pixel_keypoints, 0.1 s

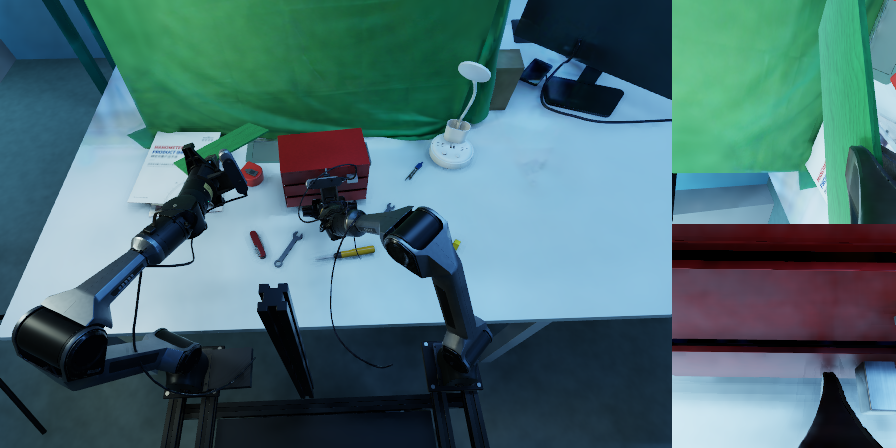R -23 -59 1074, -10 -25 96, 99 -13 7, 38. L -274 -140 840, -4 -60 80, 27 76 58, 4. Camera 914, 0 -54 -84

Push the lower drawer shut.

R495479498483466498501463498 L365448500379411498376401502
